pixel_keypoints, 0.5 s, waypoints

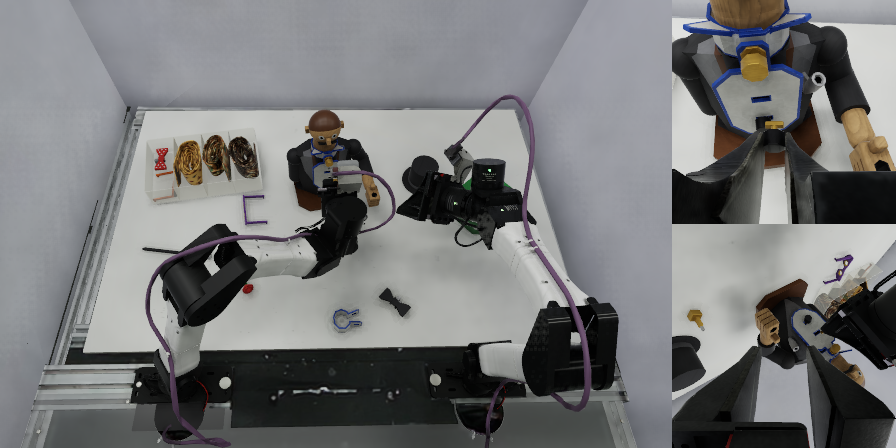R 159 -33 938, -65 -23 73, -74 -6 -67, 41. L -1 -90 989, -8 -82 57, 100 -6 5, 15. Camera 962, 3 -50 -87

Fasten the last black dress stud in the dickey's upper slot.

R620495500581478498565474502 L507500516500437515492440514
